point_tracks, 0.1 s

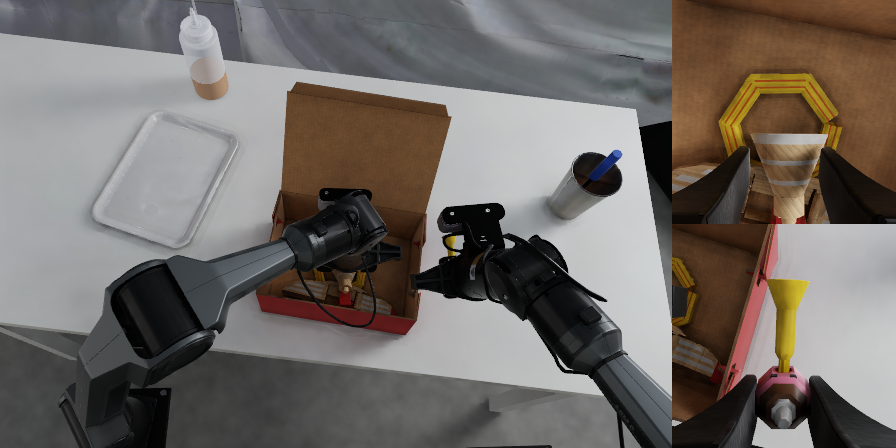R 173 74 732, -8 11 99, 99 -9 9, 28. L 13 62 840, -6 29 95, 100 3 5, 41. Camera 851, 5 -41 -91
0: (488.1, 274.2, 0.613)
1: (440.4, 277.3, 0.729)
2: (472.7, 273.9, 0.734)
10: (349.8, 243.1, 0.726)
11: (362.3, 262.1, 0.842)
12: (325.5, 261.2, 0.839)

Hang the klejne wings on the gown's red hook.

0: (488.0, 274.1, 0.613)
1: (449.8, 276.3, 0.731)
2: (463.3, 274.9, 0.732)
10: (349.9, 240.4, 0.727)
11: (363.4, 258.9, 0.844)
12: (326.0, 258.6, 0.841)
